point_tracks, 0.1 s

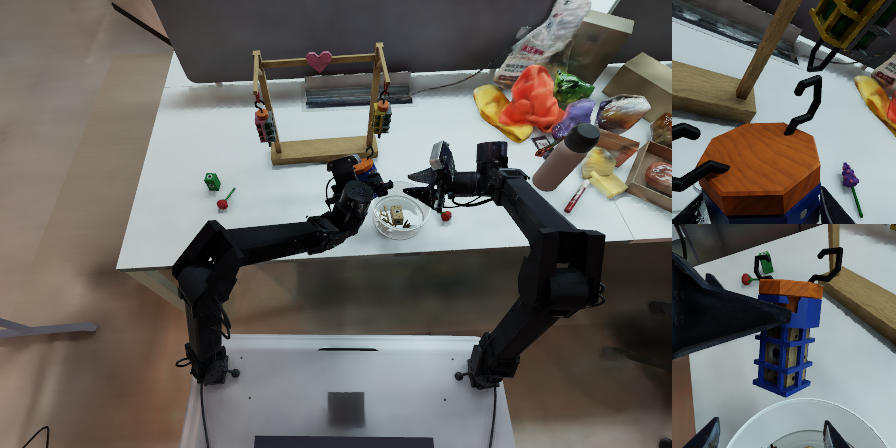R 180 -95 840, -90 -5 43, 34 -70 63, 49. L 71 -118 863, 26 -65 71, 85 -19 -49, 52. Camera 865, -1 -48 -87
0: (463.7, 184.6, 0.789)
1: (407.8, 193.8, 0.818)
2: (413.6, 175.8, 0.862)
10: (353.8, 206.2, 0.778)
11: (378.0, 172.4, 0.846)
12: (352.0, 180.0, 0.881)

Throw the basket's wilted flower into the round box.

0: (457.6, 174.3, 0.795)
1: (403.6, 191.4, 0.816)
2: (406.9, 172.9, 0.871)
10: (348.3, 207.1, 0.784)
11: (371.2, 173.2, 0.847)
12: (360.5, 175.7, 0.867)
